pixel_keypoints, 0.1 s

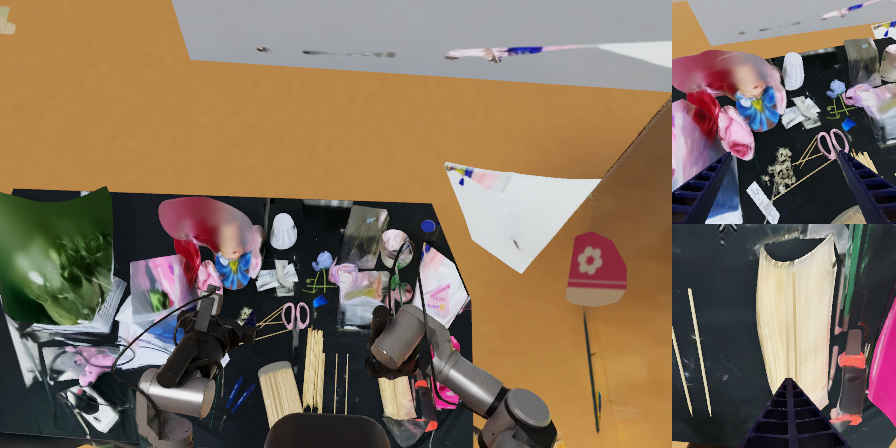R 135 373 1287, -1 48 88, 100 -6 4, 2. L -238 187 1176, 17 -43 89, 97 21 -8, 103. Camera 1371, 1 -48 -88

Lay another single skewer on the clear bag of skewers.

R560710503551728503557728503
